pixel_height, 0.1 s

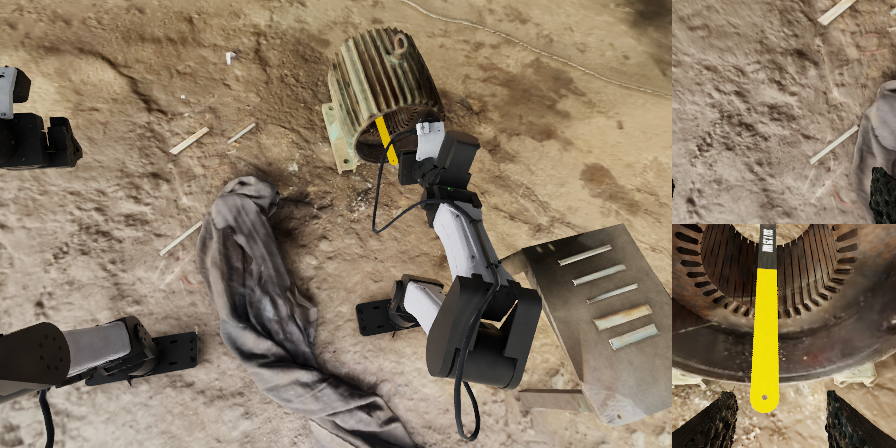R 229 620 477, -14 53 84, 98 -3 18, 45. L -391 458 310, -9 89 45, 99 1 17, 94. Camera 778, 9 90 42, 100 -10 0

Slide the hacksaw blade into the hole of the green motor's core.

R408165155488497502501 L041153320
